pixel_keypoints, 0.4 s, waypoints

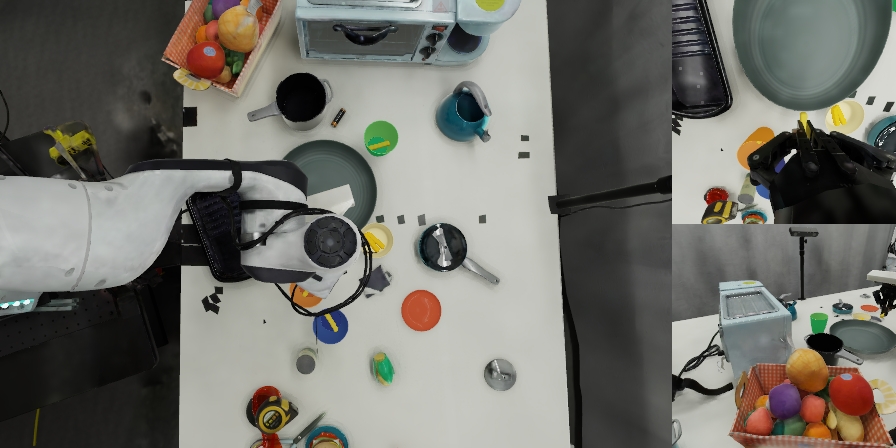R -1 56 849, 2 9 100, 96 -29 1, 9. Camera 938, 0 -7 -100

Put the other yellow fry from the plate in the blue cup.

R492658433488643443498638443
